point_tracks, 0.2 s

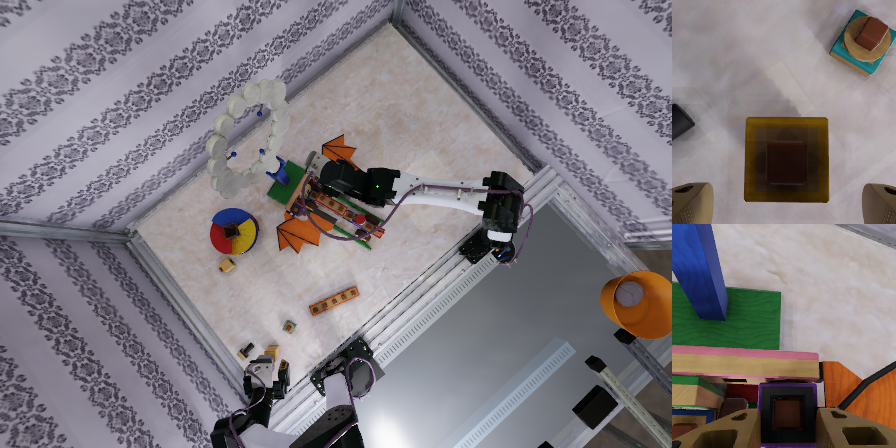R -43 -148 842, -58 -34 74, 47 -88 -4, 23. L -190 406 857, -1 -42 91, 100 -4 -1, 65. Camera 950, -1 -11 -99
0: (346.1, 182.4, 0.753)
1: (317.2, 179.0, 0.843)
2: (324.3, 165.6, 0.841)
10: (261.3, 404.1, 0.748)
11: (285.1, 363.4, 0.856)
12: (255.9, 364.5, 0.857)

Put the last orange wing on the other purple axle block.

0: (347.1, 182.1, 0.758)
1: (320.6, 175.1, 0.848)
2: (323.9, 168.9, 0.847)
10: (261.2, 404.1, 0.747)
11: (285.1, 363.4, 0.856)
12: (255.7, 364.5, 0.857)
